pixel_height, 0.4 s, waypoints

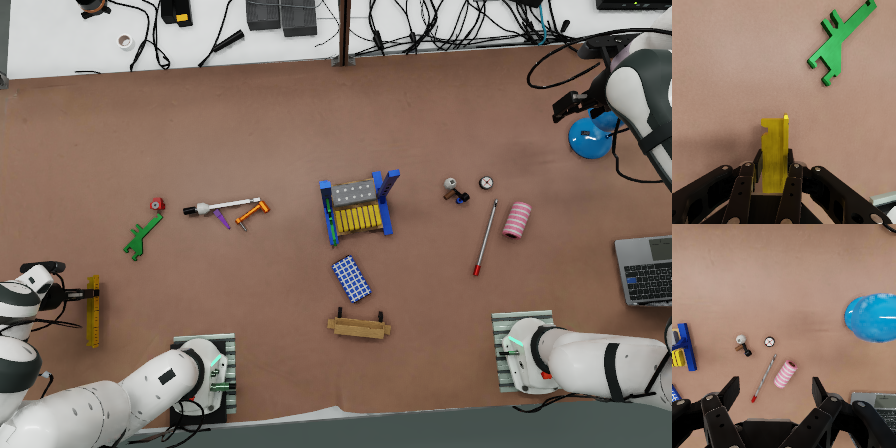R 558 815 369, 0 100 -7, 99 0 11, 88. L -757 1141 -54, 25 97 2, 97 -25 5, 33. Camera 1203, 0 99 14, 100 0 0

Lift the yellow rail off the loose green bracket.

L093294040497502502467
